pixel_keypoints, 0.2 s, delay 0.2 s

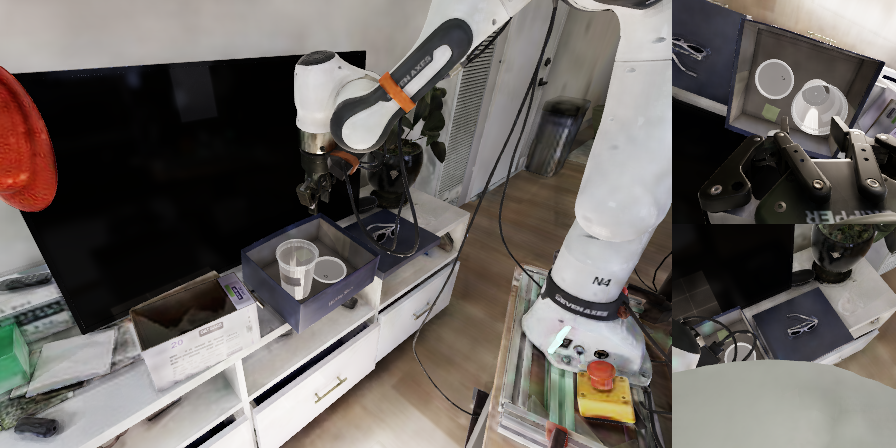R -41 -50 865, -2 71 70, -51 59 -62, 50. Camera 736, 3 -85 -53

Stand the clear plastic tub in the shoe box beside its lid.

R487409496496458498479484492
